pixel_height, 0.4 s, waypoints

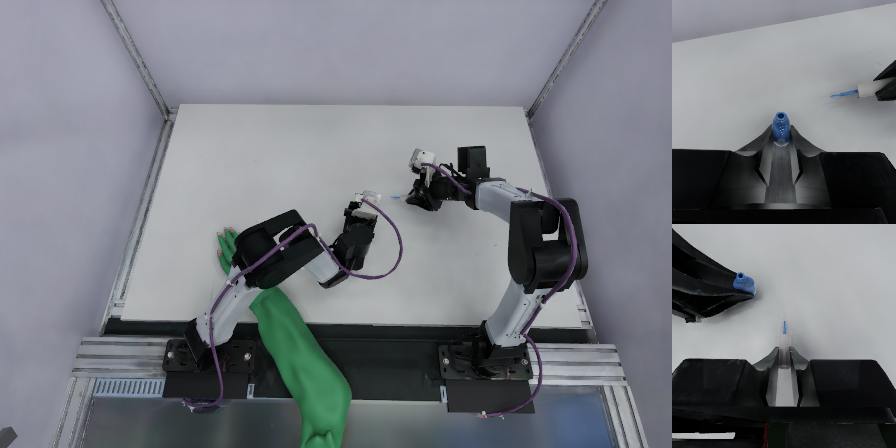R 186 863 571, -76 52 38, 42 -5 91, 16. L 62 893 558, 19 10 98, 98 9 -20, 20. Camera 933, -1 87 49, 100 1 0

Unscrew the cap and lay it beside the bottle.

R404193046516507544484 L360204031505503491480
